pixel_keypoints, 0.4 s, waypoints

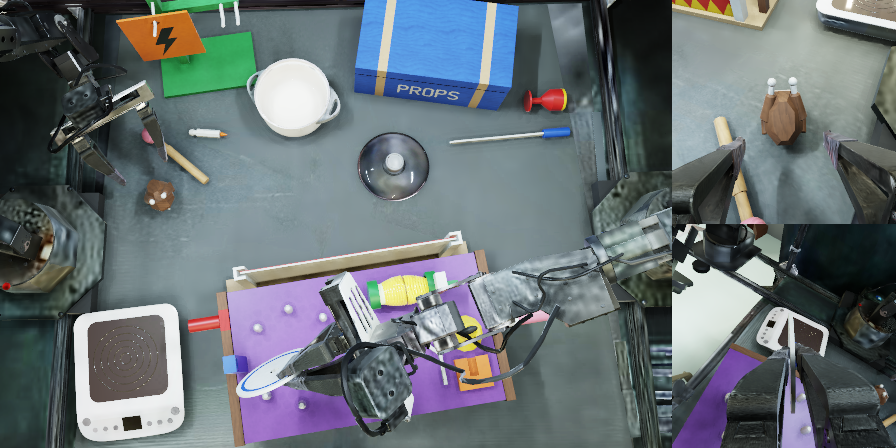R -48 156 636, -87 40 29, -45 -88 -13, 3. L -295 -87 933, 43 82 38, -86 50 -9, 63. Camera 949, -1 -21 -98

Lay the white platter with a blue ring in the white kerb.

R585742467494803507485780510 L262310500282436500333395500
